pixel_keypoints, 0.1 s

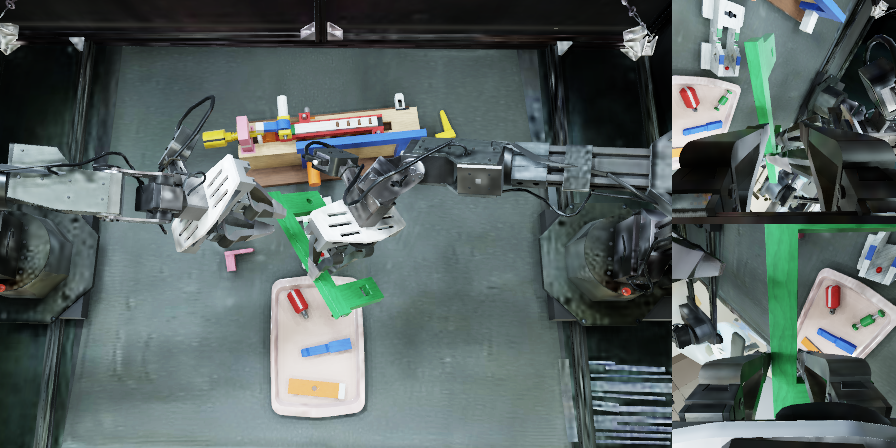R -20 62 801, -53 60 61, 70 -10 70, 23. L -83 -4 781, 73 9 68, 60 -57 -56, 25. Camera 993, 1 -25 -97

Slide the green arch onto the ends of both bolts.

R536470482475552488486549470 L359485499449483497429515500
